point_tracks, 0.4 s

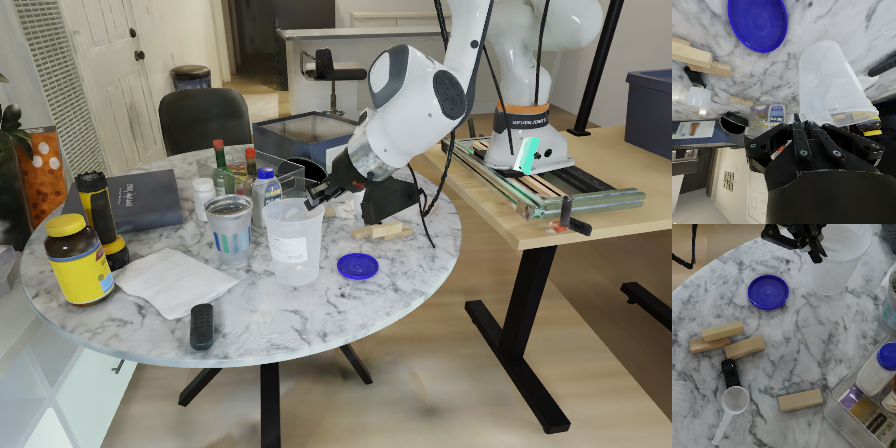R -45 -40 798, -58 40 71, -66 27 -70, 8. Camera 501, 0 -87 -49
0: (350.3, 173.1, 0.713)
1: (317.6, 201.7, 0.808)
2: (307.5, 205.1, 0.789)

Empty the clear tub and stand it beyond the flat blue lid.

0: (350.8, 186.9, 0.713)
1: (321.4, 206.5, 0.820)
2: (300.0, 215.8, 0.778)
